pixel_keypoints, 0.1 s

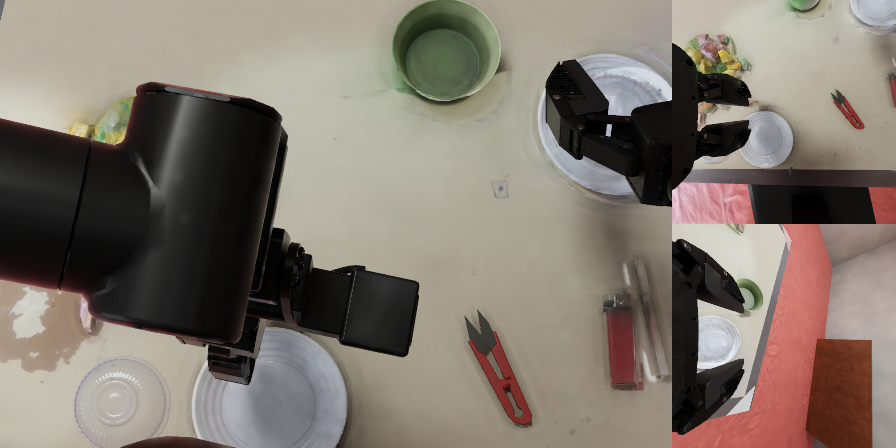R 225 -138 819, -14 -64 76, 99 -16 4, 82. L -71 79 843, 1 24 97, -20 95 -23, 26. Camera 887, 0 -24 -97

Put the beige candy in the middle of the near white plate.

L391550518398637516412549516
